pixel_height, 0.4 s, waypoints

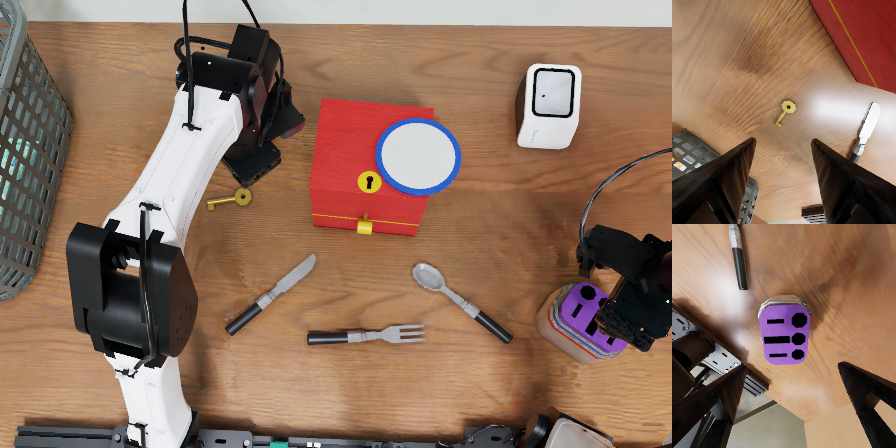R 368 726 160, 0 100 1, 61 -1 79, 90. L -146 752 379, -13 98 13, 65 18 -74, 56. Camera 893, -1 94 35, 100 1 0

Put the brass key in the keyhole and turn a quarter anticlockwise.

R623303166500500500501 L245182059467554518501
